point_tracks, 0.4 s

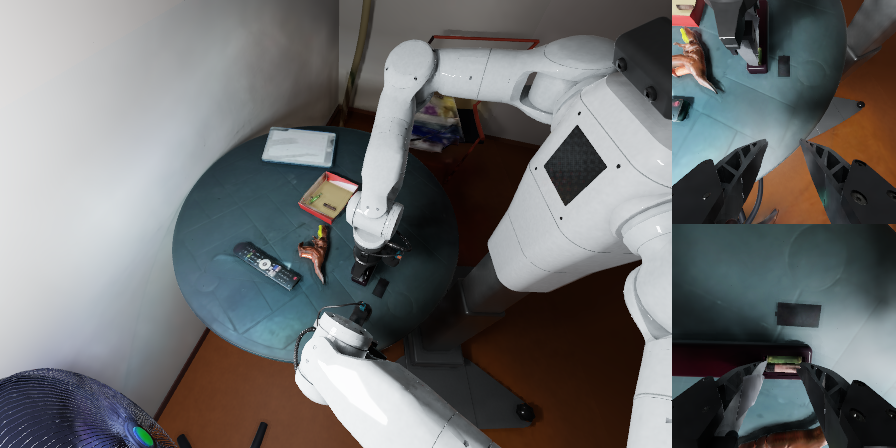R 74 121 796, 0 57 82, -46 73 -51, 44. L 41 249 640, 18 26 95, 87 40 -28, 40. Camera 753, 0 -57 -82
0: (366.8, 245.9, 0.698)
1: (367.6, 259.0, 0.812)
2: (358.0, 277.5, 0.780)
10: (346.5, 343.5, 0.526)
11: (366.7, 343.1, 0.632)
12: (342.4, 329.3, 0.649)

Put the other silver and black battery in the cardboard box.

0: (367.7, 242.1, 0.684)
1: (367.7, 257.1, 0.796)
2: (359.3, 273.5, 0.768)
10: (346.5, 343.3, 0.527)
11: (366.6, 343.0, 0.632)
12: (342.5, 329.2, 0.649)
